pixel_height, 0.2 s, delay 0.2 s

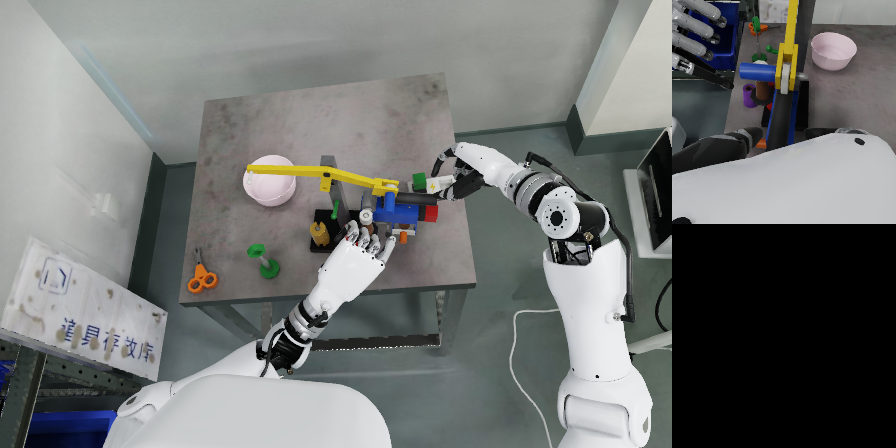R 61 710 434, -87 49 3, 1 -4 100, 33, tips -39 123 190, -45 174 208, -50 121 152, -70 125 143, -91 130 136. L -34 754 361, 56 33 76, 56 -83 -5, 27, tips 21 97 202, 22 160 213, 33 118 159, 55 122 155, 77 127 151. Camera 908, -13 88 46, 99 15 0

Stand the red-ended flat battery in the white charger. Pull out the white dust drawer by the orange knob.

R445193170500502533507 L389242129508499533506t500501500i500499500
